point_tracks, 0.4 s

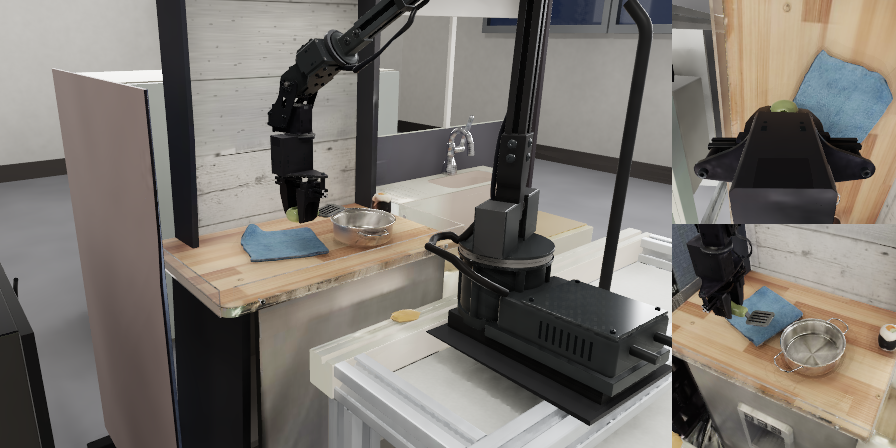R -45 -19 743, 0 95 31, -65 -23 72, 23. Camera 290, 0 -95 -32
0: (299.8, 115.9, 0.706)
1: (311.8, 213.2, 0.727)
2: (291.5, 206.0, 0.758)

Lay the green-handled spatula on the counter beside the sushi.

0: (297.0, 96.7, 0.753)
1: (302.6, 187.0, 0.783)
2: (294.1, 184.1, 0.797)
